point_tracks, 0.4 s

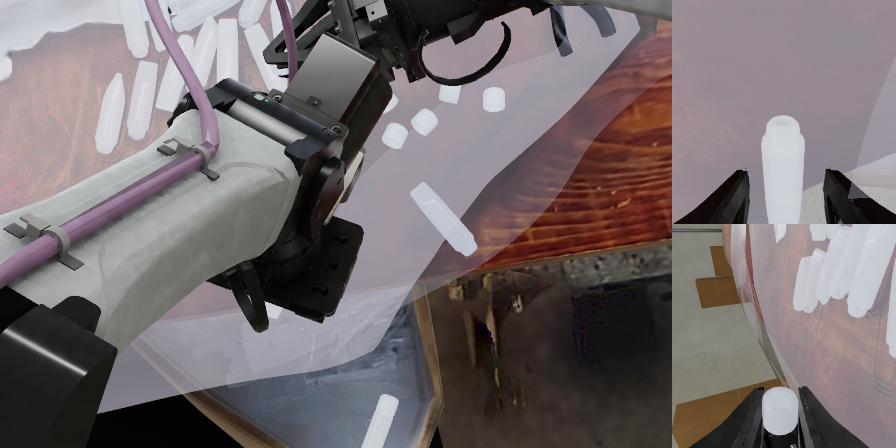R -36 -122 674, -91 32 25, 33 23 91, 17. L -40 42 698, 0 32 95, 94 33 -11, 37. Camera 689, 0 -31 -95
0: (440.7, -4.3, 0.644)
1: (277.6, 47.9, 0.657)
2: (296.7, 67.8, 0.691)
10: (275.1, 230.3, 0.584)
11: (319.4, 291.7, 0.695)
12: (249.4, 266.2, 0.701)

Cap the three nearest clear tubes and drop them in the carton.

0: (440.6, -2.9, 0.645)
1: (282.7, 54.1, 0.667)
2: (293.2, 64.9, 0.685)
10: (274.1, 232.5, 0.584)
11: (295.5, 285.3, 0.697)
12: (271.2, 276.3, 0.699)
